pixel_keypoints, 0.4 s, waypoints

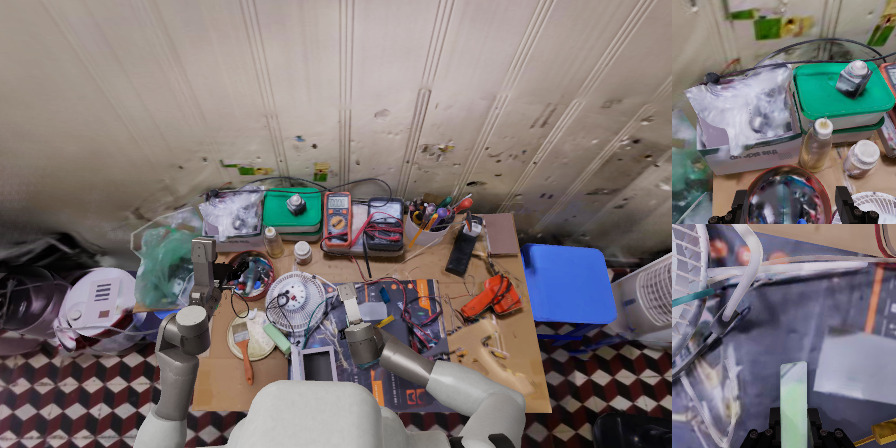R 49 308 1268, -6 11 99, 97 -21 9, 20. L -270 87 1094, 11 -49 86, 99 8 -8, 70. Camera 1292, -1 -44 -90

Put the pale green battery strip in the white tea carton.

R521663487511656488521652488
